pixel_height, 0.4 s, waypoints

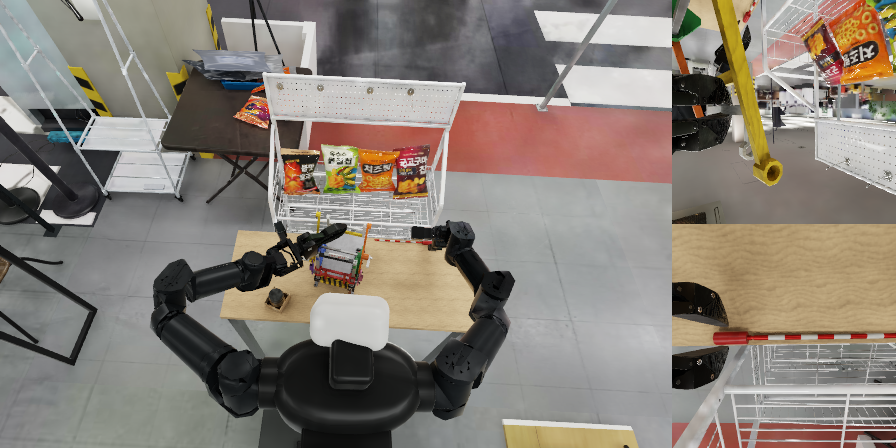R 426 1367 746, -3 93 35, 6 -35 93, 25. L 53 1091 649, 86 -1 52, -2 -100 1, 10. Camera 1408, 2 85 52, 100 -3 0

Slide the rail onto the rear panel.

R428242016500500500500 L344227317500500500490
